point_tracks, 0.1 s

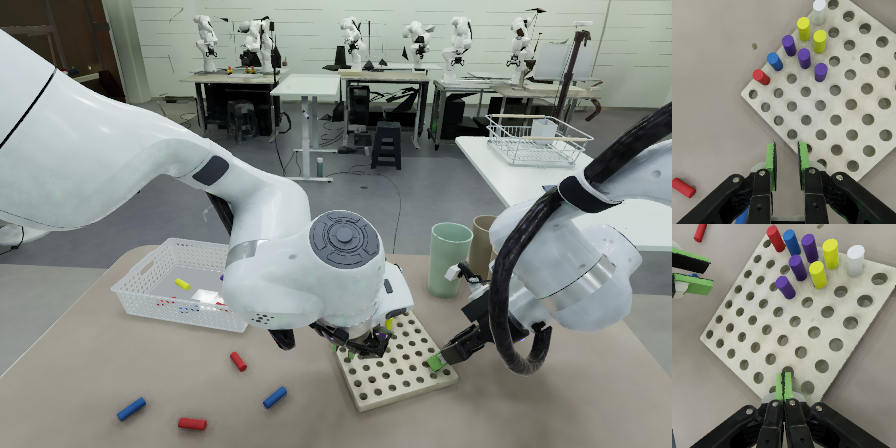R 175 243 676, -66 62 42, 52 -3 85, 0. L 17 209 657, 3 57 82, 88 37 -29, 24. Camera 565, 1 -88 -48
0: (491.8, 327.1, 0.625)
1: (433.6, 363.7, 0.667)
2: (437.1, 359.9, 0.685)
10: (345.2, 320.9, 0.558)
11: (357.3, 352.0, 0.651)
12: (334.4, 340.1, 0.663)

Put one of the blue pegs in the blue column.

0: (491.8, 327.0, 0.625)
1: (433.7, 363.8, 0.667)
2: (437.2, 359.9, 0.685)
10: (332.7, 311.0, 0.562)
11: (340.7, 358.0, 0.637)
12: (318.9, 344.3, 0.653)
